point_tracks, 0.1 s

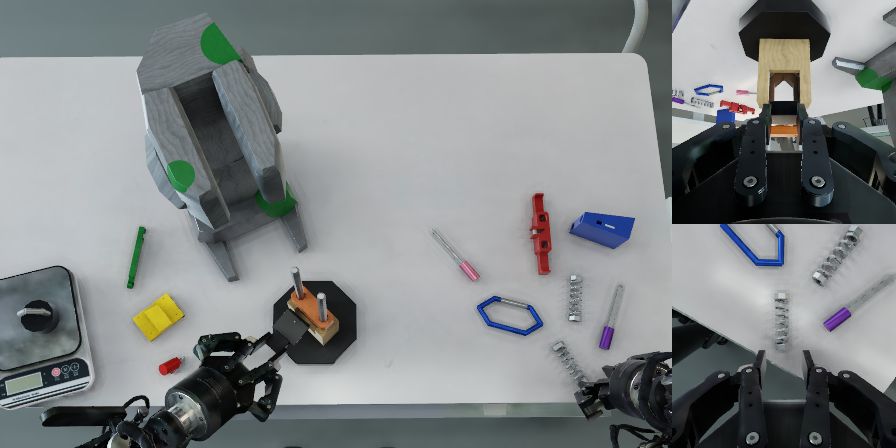R 384 230 1097, -8 13 99, 86 -50 13, 40. L -89 169 1015, 53 -35 77, -72 -67 20, 26. Camera 1183, 0 -28 -96
0: (637.0, 388.5, 0.978)
1: (581.0, 391.9, 1.093)
2: (614.3, 370.2, 1.101)
10: (212.3, 394.9, 0.922)
11: (258.9, 336.9, 1.020)
12: (282.6, 360.6, 1.010)

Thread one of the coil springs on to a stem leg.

0: (636.7, 387.6, 0.978)
1: (580.5, 390.9, 1.093)
2: (614.2, 369.0, 1.101)
10: (212.2, 394.4, 0.922)
11: (265.4, 343.1, 1.016)
12: (275.8, 353.4, 1.013)
